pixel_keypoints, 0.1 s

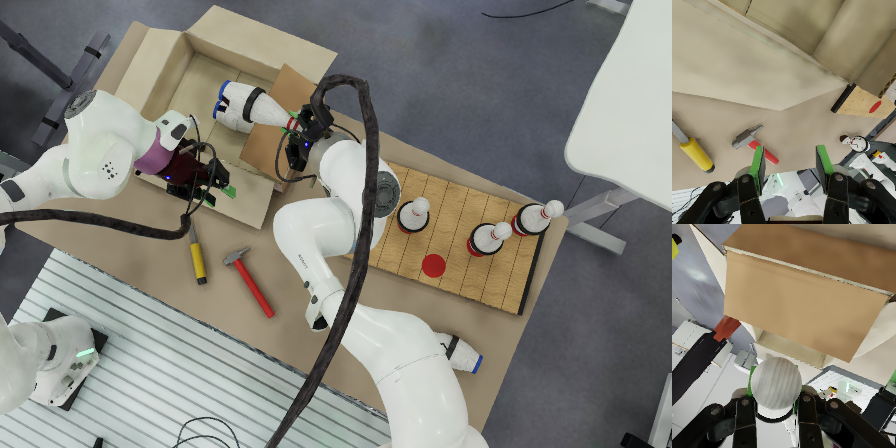R -86 -198 1060, -44 -46 77, -41 87 28, 26. L -246 -60 1148, 54 41 74, 84 -30 -45, 49. Camera 1262, -1 -17 -99

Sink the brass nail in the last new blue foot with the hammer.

R482382500459344503456358496 L359465500403488521380503507
